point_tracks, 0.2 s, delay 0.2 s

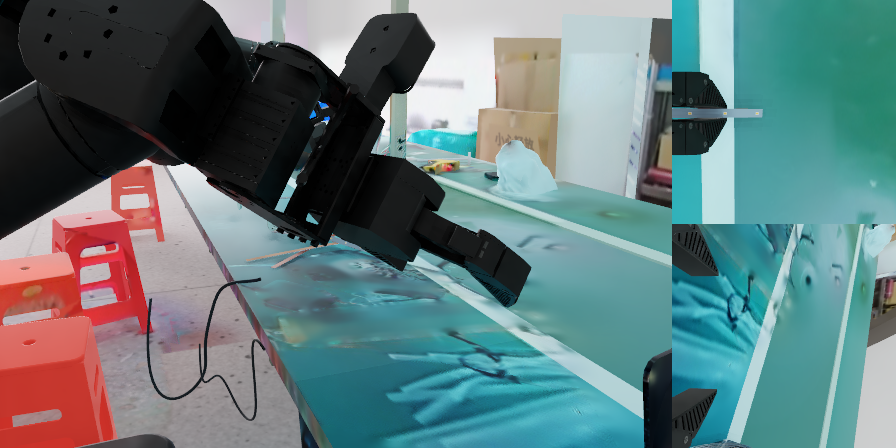R 114 51 530, 59 44 68, 67 20 -71, 108. L 0 -68 1414, 34 90 29, 34 17 -93, 10. Camera 340, 0 -97 -26
0: (393.9, 220.6, 0.448)
1: (409.4, 263.3, 0.575)
2: (529.1, 302.2, 0.484)
10: (318.4, 147.9, 1.380)
11: (338.0, 195.9, 1.400)
12: (333.7, 194.4, 1.428)

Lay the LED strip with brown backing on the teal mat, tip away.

10: (317.9, 151.9, 1.383)
11: (336.7, 199.5, 1.408)
12: (333.8, 198.4, 1.427)
